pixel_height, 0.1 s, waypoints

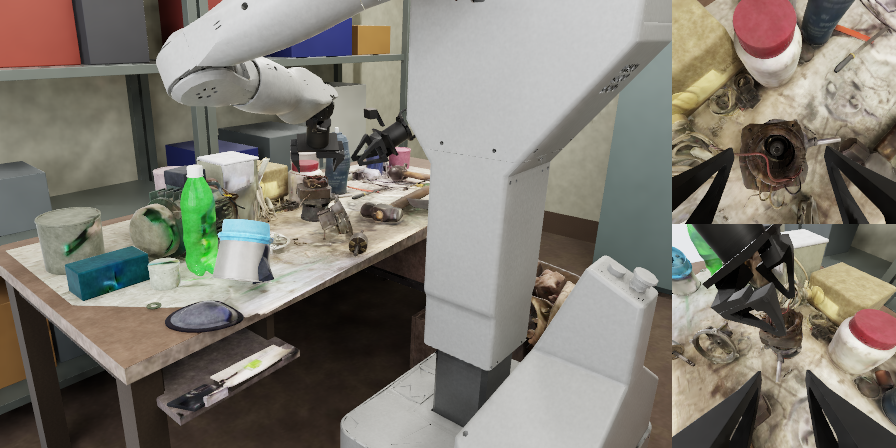R 60 310 1451, -83 49 -28, -32 0 95, 44. L -52 324 1414, -6 86 51, 99 0 11, 89. Camera 463, 0 32 95, 100 0 0

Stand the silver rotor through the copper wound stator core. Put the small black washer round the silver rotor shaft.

R362165142507490500486 L310162170498500500487
